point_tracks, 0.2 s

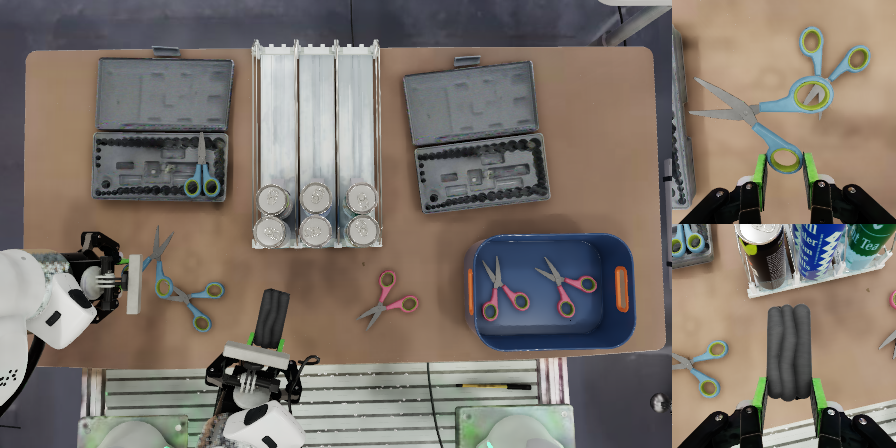R -112 193 715, 7 -44 89, 97 22 4, 43. L -356 84 754, 15 4 99, 0 100 -4, 34. Camera 856, 3 -5 -100
0: (247.4, 405.5, 0.608)
1: (246.2, 340.6, 0.714)
2: (284.9, 349.0, 0.716)
10: (72.2, 279.3, 0.635)
11: (123.9, 289.8, 0.753)
12: (124.5, 257.7, 0.755)

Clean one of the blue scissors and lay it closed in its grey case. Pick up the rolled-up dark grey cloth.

0: (271.4, 397.2, 0.565)
1: (269.9, 337.8, 0.675)
2: (284.6, 340.0, 0.678)
10: (97.3, 276.8, 0.614)
11: (152.1, 278.0, 0.731)
12: (153.6, 265.8, 0.731)
